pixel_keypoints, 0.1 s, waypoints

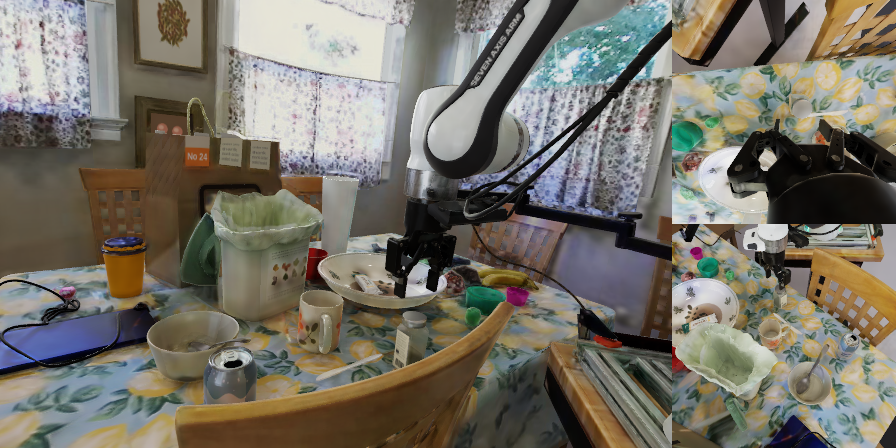R 143 118 708, -9 97 22, -84 5 -53, 73. Camera 408, 8 -97 -22

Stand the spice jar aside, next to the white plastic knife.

R592502490600596487564606493
